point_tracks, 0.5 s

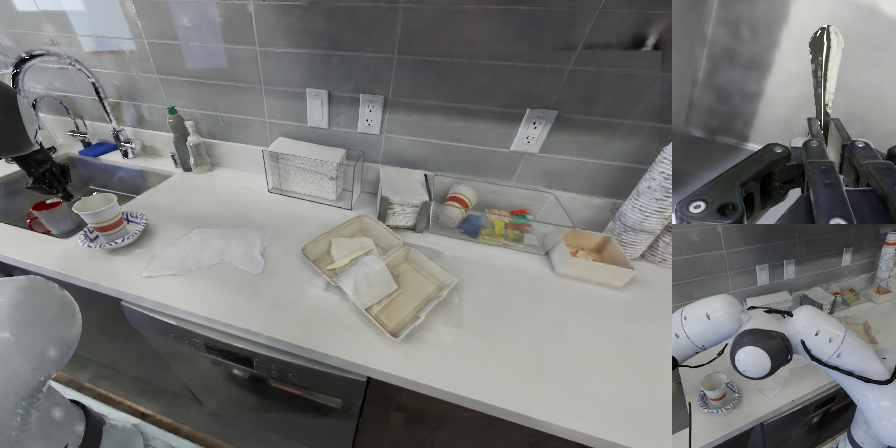R -829 -83 833, 4 75 66, -2 -66 75, 11. Camera 682, 3 -78 -62
0: (36.4, 161.7, 0.754)
1: (62.8, 200.0, 0.821)
2: (70.2, 194.0, 0.845)

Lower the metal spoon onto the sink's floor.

0: (60.9, 196.0, 0.824)
1: (84.6, 227.4, 0.896)
2: (88.7, 223.4, 0.911)
